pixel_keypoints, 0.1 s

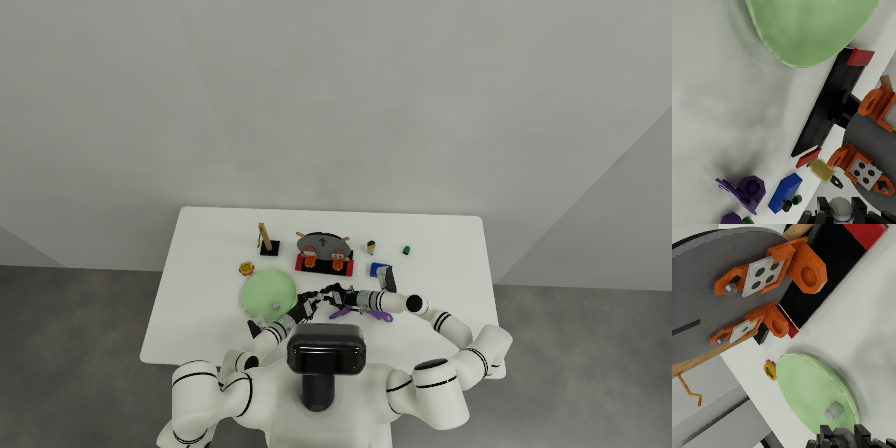R -33 228 1250, -82 1 58, 26 90 36, 21. L -67 237 1248, 55 -39 74, -26 -92 -28, 21. Camera 1330, -1 -49 -87

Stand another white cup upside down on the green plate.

R521611500487590495492620505 L456642500478604501481616499
